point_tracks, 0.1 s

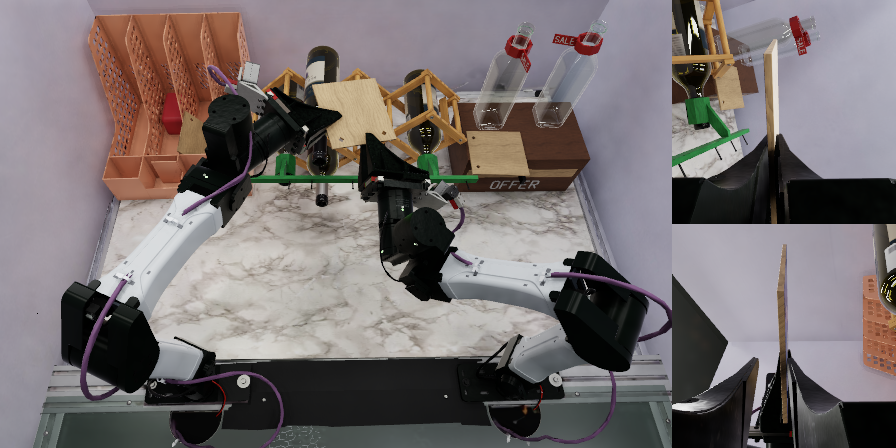R 60 -134 769, -2 -96 29, -30 28 91, 21. L -8 -183 774, 68 -61 40, 26 -30 -92, 4. Camera 941, 0 -49 -87
0: (375.4, 212.0, 0.734)
1: (376.6, 138.3, 0.750)
2: (367.4, 149.2, 0.788)
10: (279.2, 154.6, 0.727)
11: (333.3, 111.6, 0.763)
12: (329.7, 118.9, 0.785)

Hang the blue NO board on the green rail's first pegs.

0: (374.9, 212.8, 0.737)
1: (377.2, 138.1, 0.749)
2: (366.3, 152.2, 0.797)
10: (277.0, 154.1, 0.721)
11: (330.0, 110.5, 0.760)
12: (327.0, 116.7, 0.778)
